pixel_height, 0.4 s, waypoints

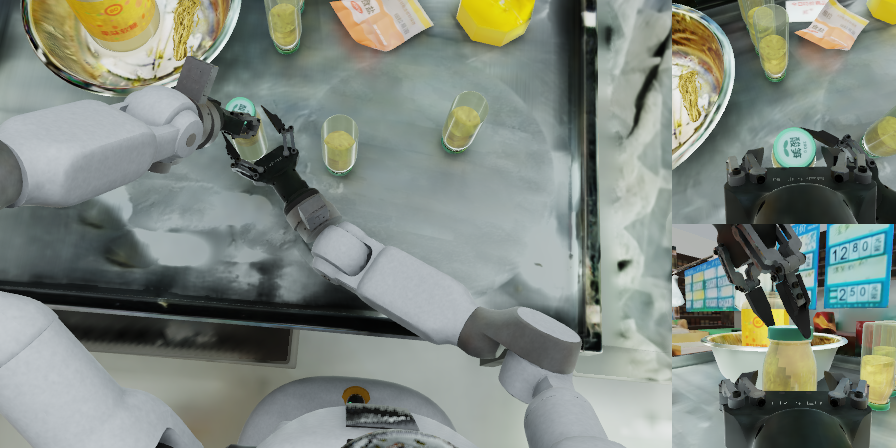R -162 1156 488, -57 0 82, 82 0 57, 80. L -163 1101 481, 21 87 45, 91 0 -42, 70. Camera 1263, 0 97 25, 100 0 0

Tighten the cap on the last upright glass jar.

R241121107499500502440 L240111162500501500440
